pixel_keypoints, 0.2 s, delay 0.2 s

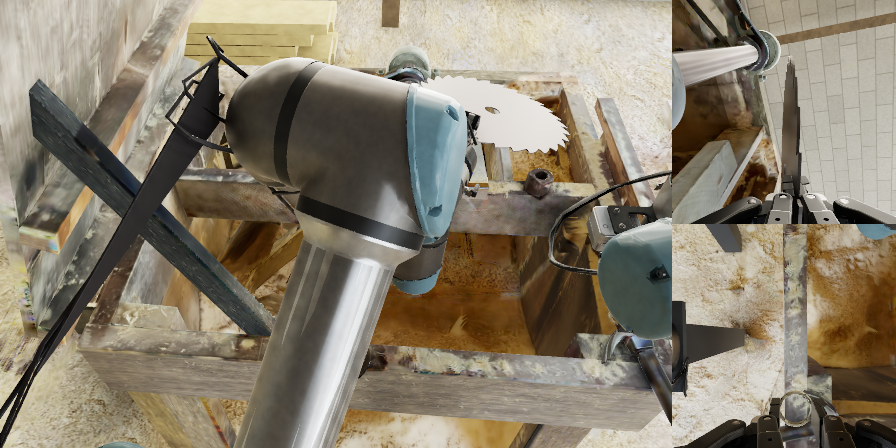R 352 108 651, 4 65 76, 11 -75 65, 29. L 244 -172 972, 41 -53 74, 17 -75 -64, 5. Camera 753, -4 -66 -75

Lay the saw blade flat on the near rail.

R831541500793653506785613495 L622360446665338441660353437
